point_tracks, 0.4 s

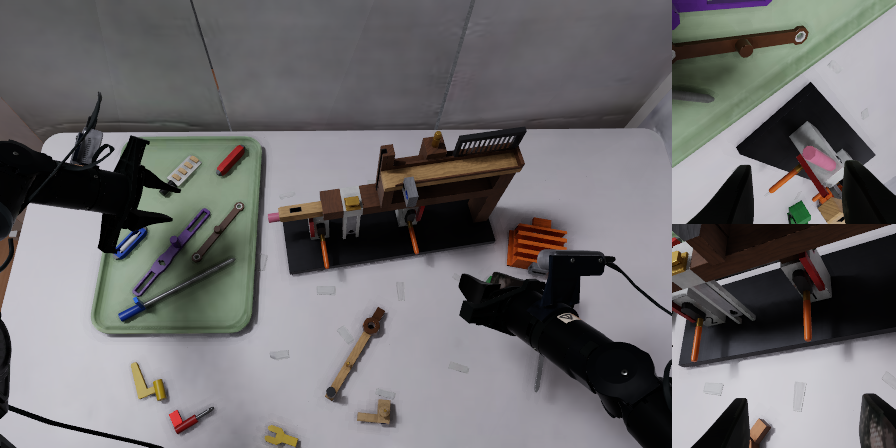R 195 77 711, -40 -35 85, 90 3 44, 47. L -252 -32 795, 59 12 79, 32 -94 -10, 39. Camera 864, 0 -41 -91
0: (549.8, 329.1, 0.609)
1: (462.9, 282.8, 0.696)
2: (502.5, 281.8, 0.726)
10: (88.5, 188.5, 0.700)
11: (172.0, 183.7, 0.792)
12: (160.6, 221.3, 0.798)

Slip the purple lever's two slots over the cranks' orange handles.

0: (572.6, 353.3, 0.587)
1: (474.8, 302.3, 0.665)
2: (511.9, 299.8, 0.701)
10: (81.0, 198.6, 0.743)
11: (155.1, 201.1, 0.847)
12: (151.5, 237.5, 0.830)
